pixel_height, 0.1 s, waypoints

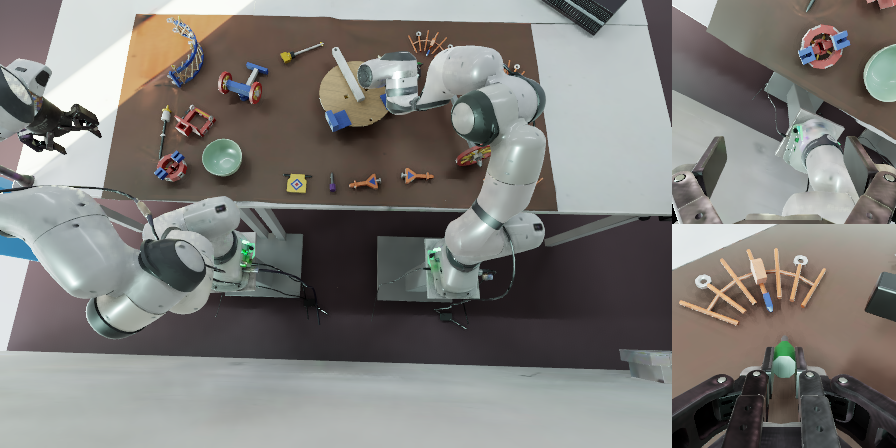R 303 1110 909, 61 55 57, 68 0 -73, 18. L -627 776 408, 1 100 2, 88 -1 48, 88. Camera 1142, 0 97 25, 100 0 0

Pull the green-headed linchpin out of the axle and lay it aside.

R415066028500500500482 L083143367
